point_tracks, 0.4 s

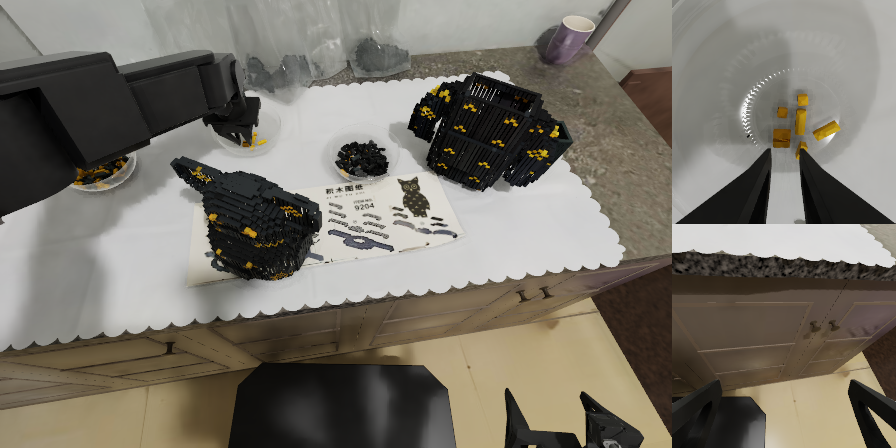R 308 256 435, 13 -47 87, 98 -4 -17, 99. L -200 -183 652, -1 40 92, 100 1 1, 21. Base. Camera 502, 1 -50 -87
0: (600.1, 506.8, 0.331)
1: (503.1, 397.7, 0.445)
2: (593.2, 402.2, 0.425)
10: (226.4, 96.4, 0.542)
11: (253.7, 140.1, 0.652)
12: (234.7, 139.9, 0.652)
base: (0.000, 0.000, 0.000)

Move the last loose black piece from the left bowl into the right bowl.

0: (600.0, 506.8, 0.331)
1: (503.1, 397.6, 0.445)
2: (593.2, 402.0, 0.425)
10: (198.1, 80.0, 0.496)
11: (232.3, 129.1, 0.608)
12: (210.6, 129.3, 0.606)
base: (0.000, 0.000, -0.001)
